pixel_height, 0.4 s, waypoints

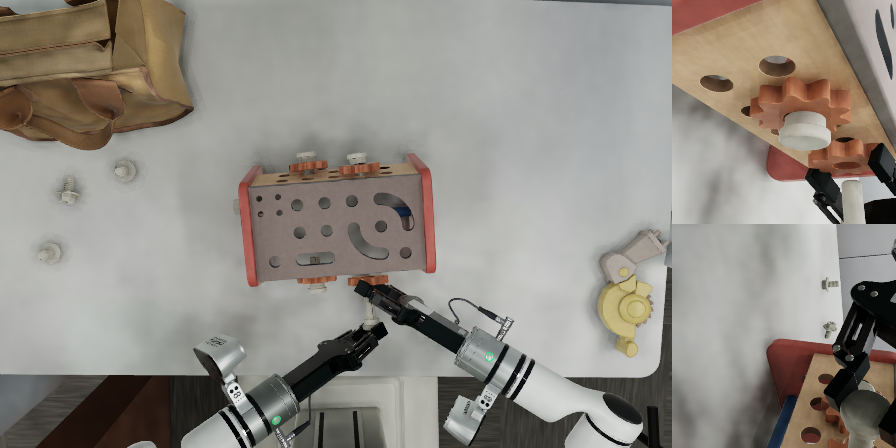R 49 738 -184, -82 37 43, -35 -93 12, 48. L 46 728 -241, 78 49 40, 46 -87 17, 25. Camera 858, 0 99 -13, 100 0 0

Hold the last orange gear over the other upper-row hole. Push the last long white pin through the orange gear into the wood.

R373283118501499500489 L369326127501504500487
